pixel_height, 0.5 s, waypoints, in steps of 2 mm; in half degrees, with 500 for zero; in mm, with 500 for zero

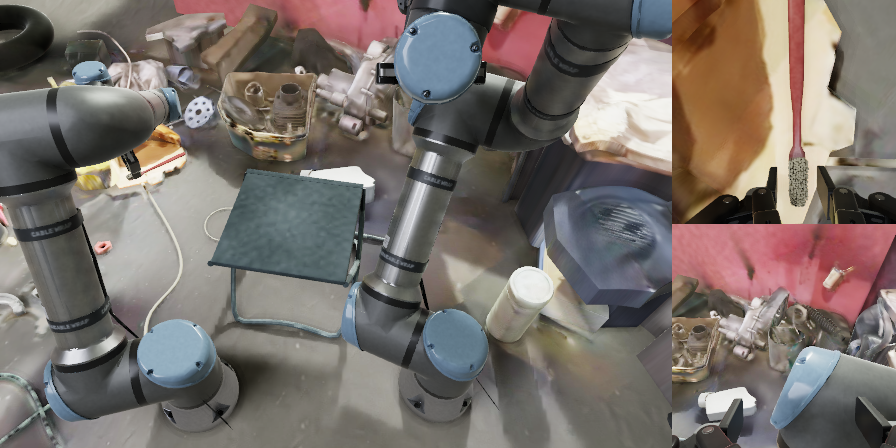R 147 410 619, 17 58 80, 98 -11 -14, 88. L -547 934 933, 0 100 0, 60 0 -80, 35. Camera 971, 1 78 63, 100 -2 0

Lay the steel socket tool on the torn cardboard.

L098147070501455500501
